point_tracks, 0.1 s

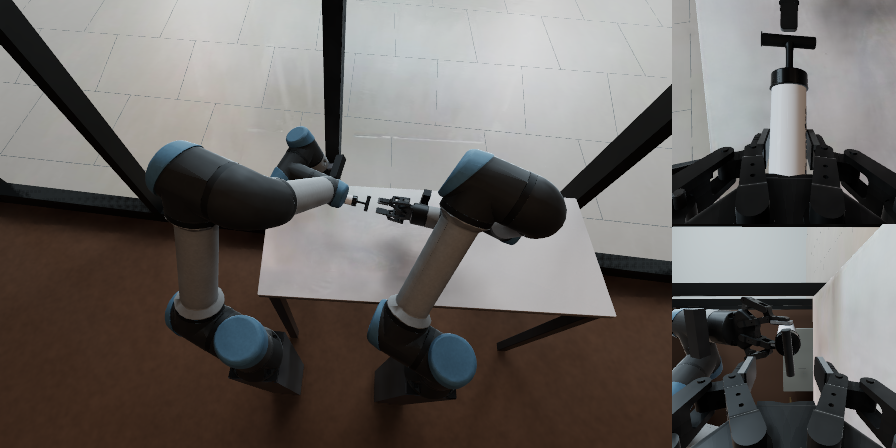R 157 -62 1213, -97 -22 13, 0 48 88, 55. L 5 -100 1229, 39 53 75, -26 85 -47, 32. Camera 1144, 1 -47 -88
0: (415.5, 213.8, 1.198)
1: (382.4, 200.4, 1.180)
2: (380.0, 211.7, 1.246)
10: (323.0, 173.9, 1.139)
11: (335.4, 201.8, 1.217)
12: (339.3, 189.8, 1.241)

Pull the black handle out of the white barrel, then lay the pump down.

0: (415.6, 213.7, 1.198)
1: (382.5, 200.3, 1.180)
2: (380.1, 211.7, 1.246)
10: (322.7, 173.0, 1.136)
11: (336.6, 197.1, 1.222)
12: (338.1, 192.4, 1.231)
